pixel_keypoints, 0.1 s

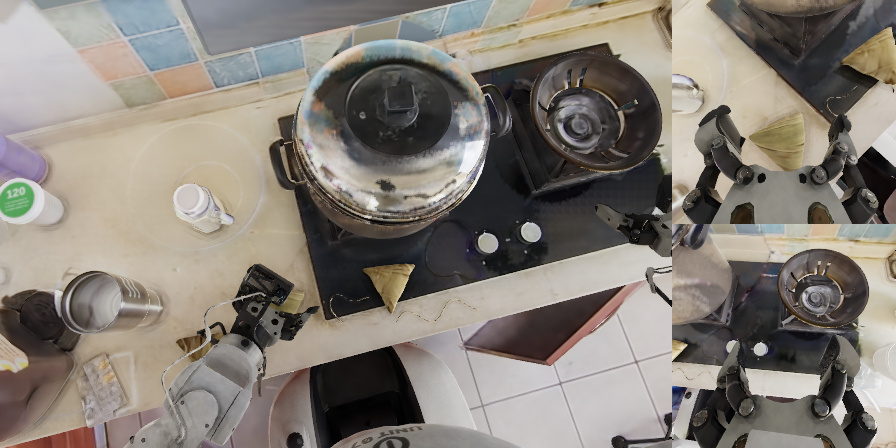R 465 -44 683, -27 -62 74, 95 -32 7, 104. L -93 117 785, 35 -53 77, 87 50 -4, 119. Camera 863, 0 -23 -97

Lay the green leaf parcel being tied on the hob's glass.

R853533500754478500825441500 L414669500480624500411568500
